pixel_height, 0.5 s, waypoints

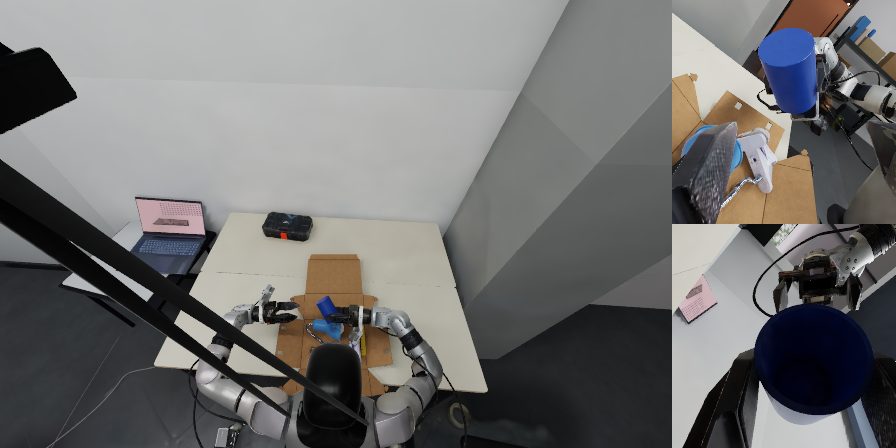R -19 814 365, -99 8 10, -12 -70 -70, 50. L -133 800 369, 100 -2 6, 3 -62 -79, 73. Camera 1034, 0 72 69, 100 0 0

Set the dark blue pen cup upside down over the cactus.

R325315225509493496459 L298310243495503490501
